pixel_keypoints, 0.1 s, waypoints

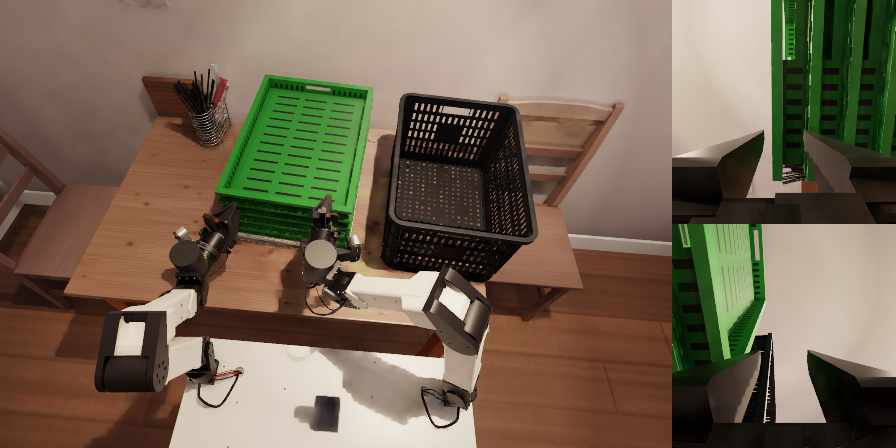R -19 -47 882, 13 -84 52, 3 -52 -85, 37. L -249 -34 944, 38 -79 48, -1 51 86, 36. Camera 1004, 2 -54 -84

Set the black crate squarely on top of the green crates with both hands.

R518509470519453475520428466 L394546494419495500416474493
